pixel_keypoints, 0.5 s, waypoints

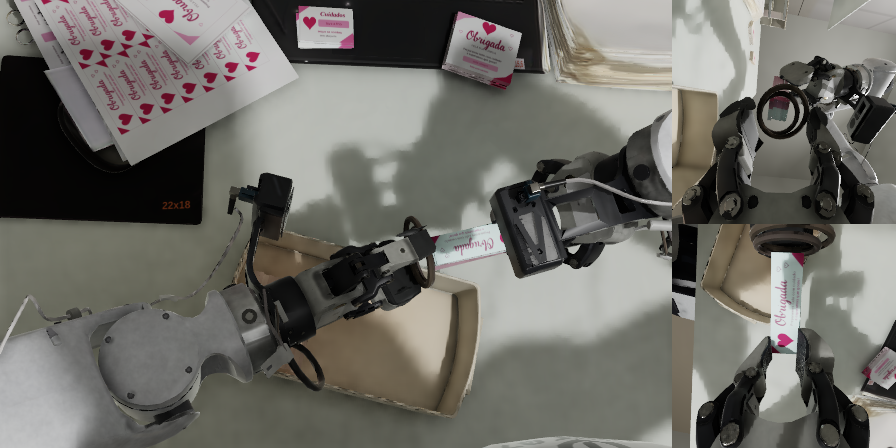R 163 10 734, -59 32 74, -29 -94 18, 25. L 69 28 714, 88 -37 29, 14 -39 -91, 50. Camera 854, 18 -24 -96

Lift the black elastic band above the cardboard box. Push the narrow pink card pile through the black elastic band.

R769452494666546496654495494 L458627500584529507569564494
